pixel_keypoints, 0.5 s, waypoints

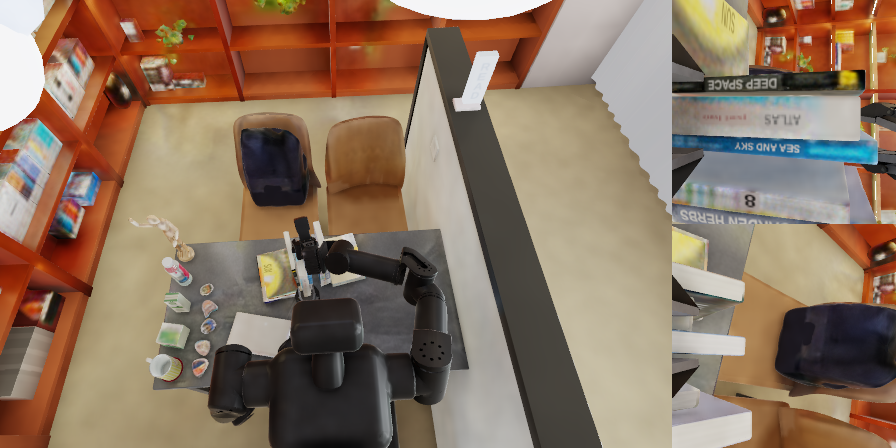R -130 63 1389, -25 -23 94, 95 -26 19, 32. L -116 256 1440, -23 -78 58, 97 -21 10, 50. Camera 1480, -2 -49 -87

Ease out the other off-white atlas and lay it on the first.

R471539500460527501471523499 L475635507477590506463595507
